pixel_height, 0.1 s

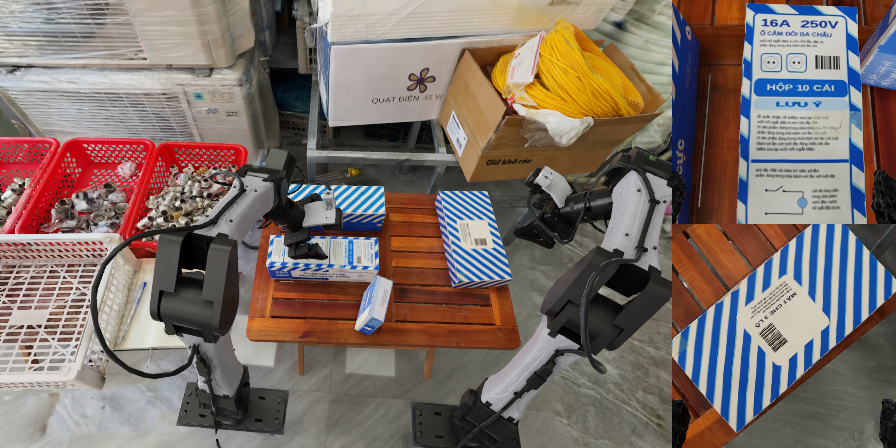R 425 675 439, -41 86 32, 64 1 77, 93. L -12 743 428, 60 80 0, -3 2 -100, 93. Camera 867, 2 85 53, 100 -2 0

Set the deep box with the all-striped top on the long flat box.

R530219192500500500501 L323239125498500498501
